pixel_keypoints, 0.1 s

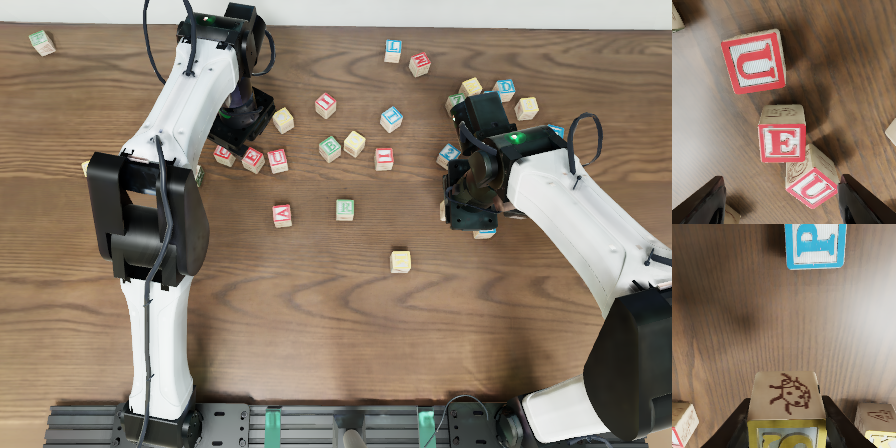R 192 -24 751, -5 21 98, 1 98 -21, 30. L -152 -139 792, -4 34 94, 50 -81 31, 54. Camera 787, 2 -32 -95

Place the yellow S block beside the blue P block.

R640448514614466509615496513 L400317505425350505401404504
